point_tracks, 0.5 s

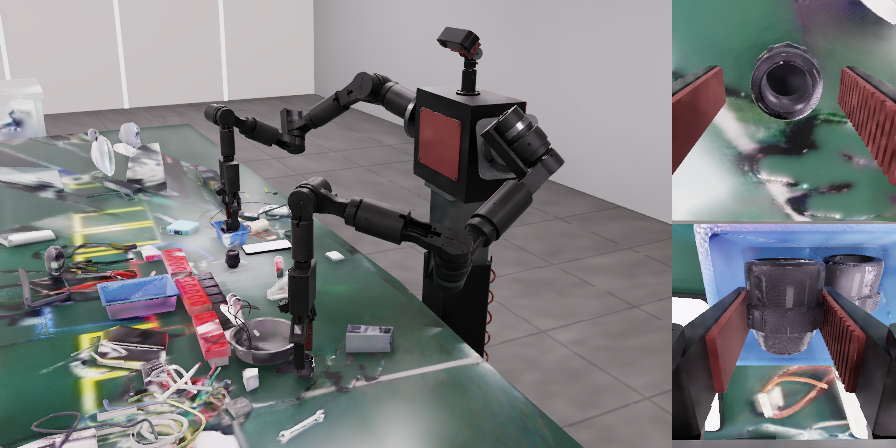R -343 1 2275, 1 94 34, -43 -30 85, 40. L -72 292 1512, -1 94 35, 17 -34 93, 67. Camera 846, 0 -94 -34
0: (230.5, 189.7, 2.234)
1: (235.5, 227.0, 2.249)
2: (230.0, 221.5, 2.300)
10: (303.1, 307.6, 1.471)
11: (307.6, 346.3, 1.553)
12: (299.3, 366.8, 1.472)

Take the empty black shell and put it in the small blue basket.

0: (230.8, 195.0, 2.238)
1: (236.4, 232.9, 2.248)
2: (229.8, 226.1, 2.310)
10: (303.3, 313.1, 1.476)
11: (306.0, 356.5, 1.537)
12: (301.7, 366.9, 1.496)
